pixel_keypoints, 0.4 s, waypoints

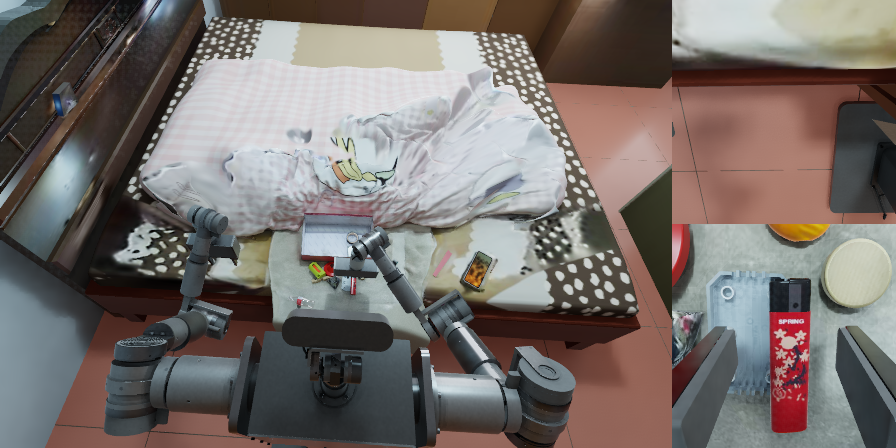R 67 196 1325, -1 39 92, 100 6 -2, 36. L -405 136 1272, 0 55 84, 100 5 -3, 80. Camera 1263, 2 -56 -83

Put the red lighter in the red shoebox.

R520573498512585497524587497
